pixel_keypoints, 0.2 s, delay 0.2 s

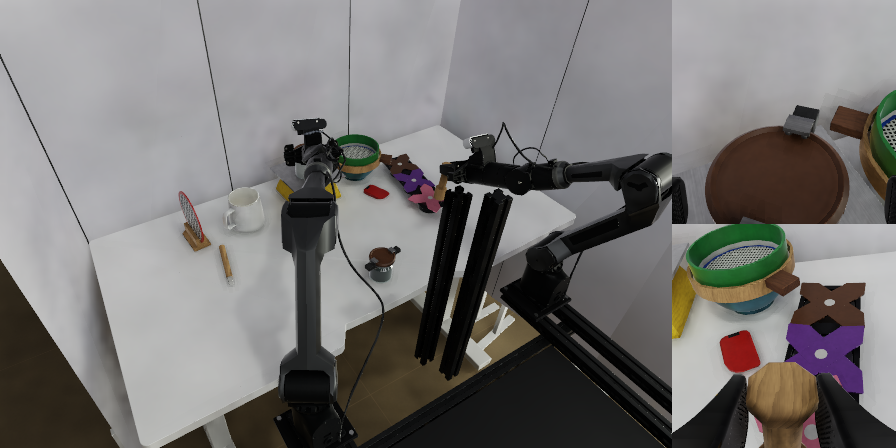R 288 -144 1207, -57 -21 80, 82 -26 52, 29. L -71 -196 1257, -17 -27 95, 98 -12 14, 87. Camera 848, 0 -75 -66

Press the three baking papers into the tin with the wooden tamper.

R648427512608418518613414505 L479399500494387500453393500
